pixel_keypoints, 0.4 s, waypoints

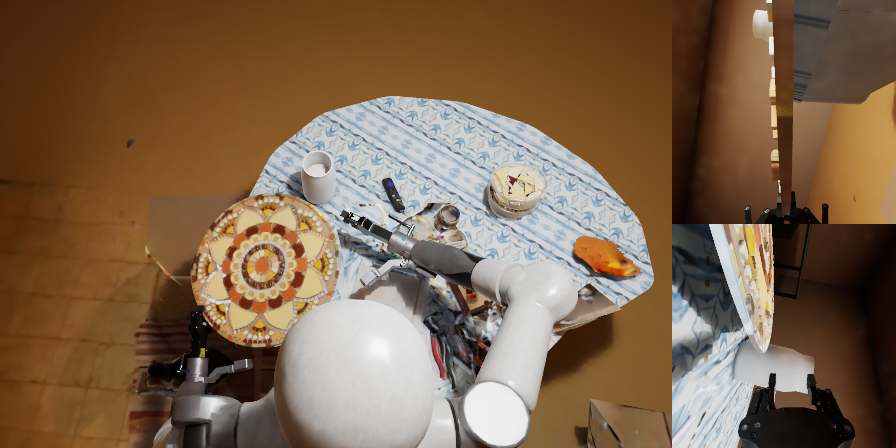R 34 -16 1306, -85 -42 32, -19 -31 -93, 39. L -387 247 1367, -1 -96 30, 22 29 93, 6. Camera 1320, 1 -39 -92

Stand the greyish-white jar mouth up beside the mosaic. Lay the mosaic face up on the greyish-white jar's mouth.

R545528535510508535505499530 L364691500368628497366626503
